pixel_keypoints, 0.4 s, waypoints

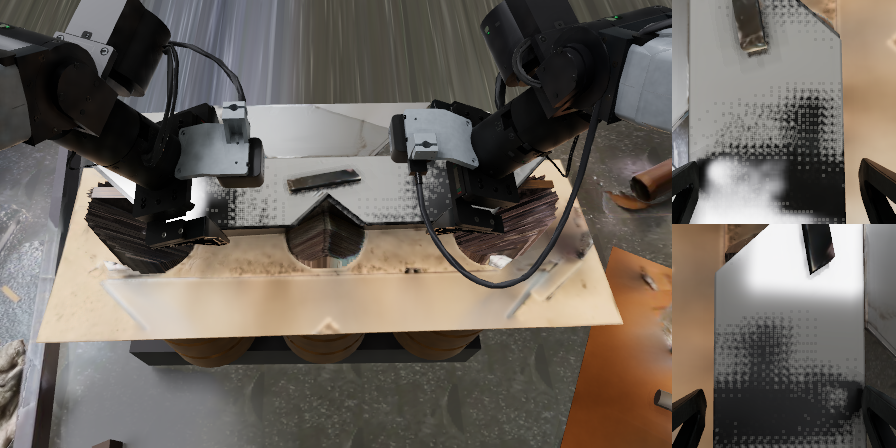R 110 -41 542, -47 35 81, -6 -93 36, 98. L -131 -31 530, 42 31 85, 5 93 -36, 98. Camera 562, 3 -48 -88

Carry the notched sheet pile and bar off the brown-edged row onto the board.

R677356495602507499589367496 L302373495383519499387376496
